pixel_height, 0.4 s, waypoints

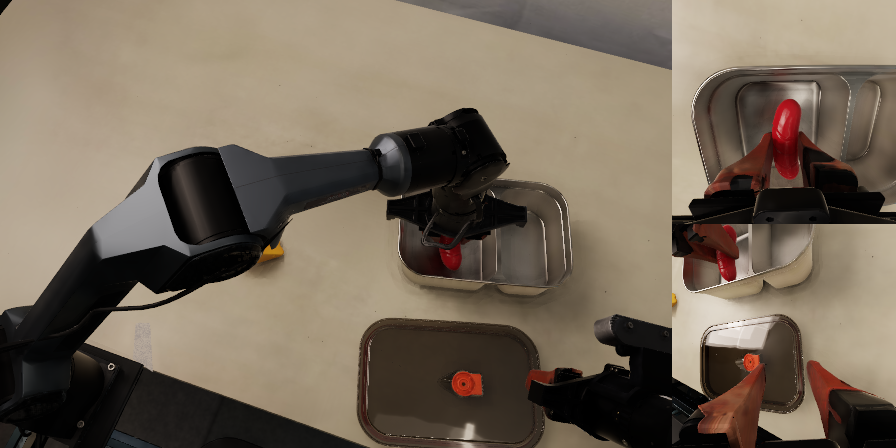R 248 648 110, -30 85 42, 92 37 -9, 46. L 150 676 311, 10 99 7, 99 -9 -10, 26. Camera 720, 0 90 43, 100 0 0

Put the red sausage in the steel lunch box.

R557384072500500500499 L447238025500501502474
